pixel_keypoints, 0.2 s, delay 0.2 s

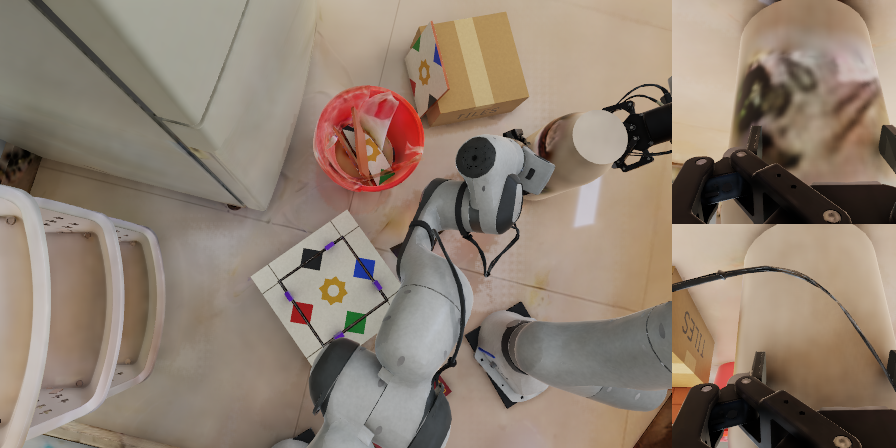R 589 -175 1005, -70 25 67, 25 96 -10, 87. L 450 -139 995, 63 -8 77, -26 -96 11, 85. Camera 1100, 5 -12 -99

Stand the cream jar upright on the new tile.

R813355485744357482759418482 L688406480697376480711437481
